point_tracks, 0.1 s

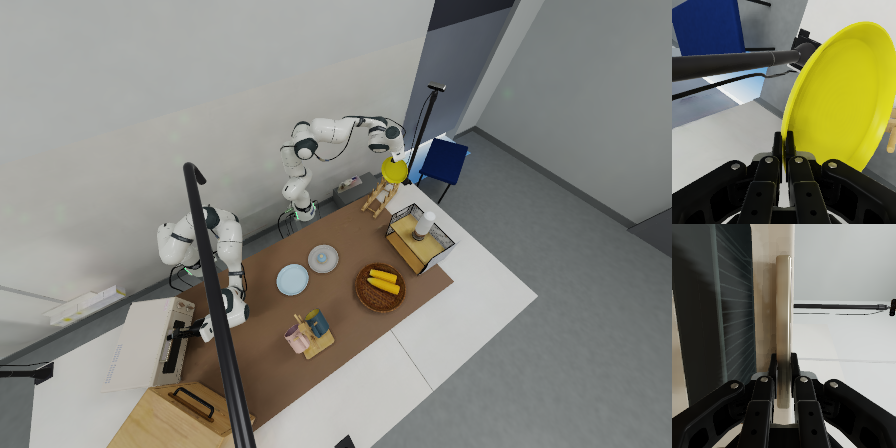R -739 509 1004, -95 30 -9, -8 -52 -85, 14. L 402 -425 1428, 36 9 93, -49 86 11, 5. Camera 1283, -2 -54 -84
0: (198.4, 328.4, 1.015)
1: (174.2, 337.7, 1.019)
2: (168.8, 337.0, 0.989)
10: (397.0, 150.1, 1.316)
11: (397.9, 159.2, 1.429)
12: (399.9, 155.7, 1.426)

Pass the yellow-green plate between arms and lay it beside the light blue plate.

0: (197.0, 324.5, 1.026)
1: (172.7, 331.9, 1.030)
2: (169.5, 331.5, 1.013)
10: (397.7, 145.7, 1.295)
11: (398.5, 154.9, 1.408)
12: (400.1, 152.1, 1.406)
